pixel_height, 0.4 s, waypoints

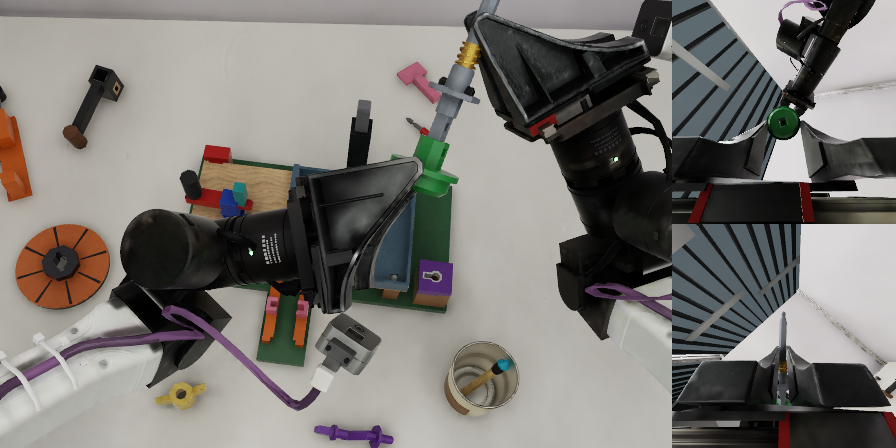R 126 370 343, -50 -68 54, -16 68 72, 12. L 77 446 261, 93 -36 0, 31 80 52, 52. Camera 863, 4 90 44, 100 -4 0

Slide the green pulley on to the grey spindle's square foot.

R477045483500495502488 L411173421499498498458
